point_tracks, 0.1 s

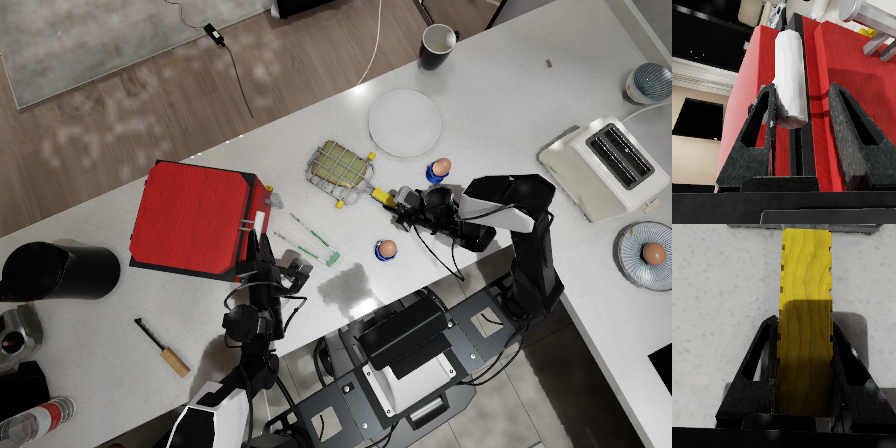R 147 -55 878, -67 -33 67, 54 -83 14, 25. L -156 24 649, -18 -93 31, 40 22 89, 30. Camera 865, 0 -18 -98
0: (428.8, 217.3, 0.797)
1: (386.2, 210.3, 0.875)
2: (394.9, 196.7, 0.881)
10: (264.3, 296.4, 0.611)
11: (265.3, 238.3, 0.671)
12: (249.9, 233.5, 0.626)

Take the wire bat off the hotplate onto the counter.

0: (428.8, 217.6, 0.798)
1: (383.8, 214.4, 0.873)
2: (397.3, 193.1, 0.883)
10: (264.4, 296.4, 0.612)
11: (265.4, 238.3, 0.671)
12: (249.7, 233.5, 0.626)
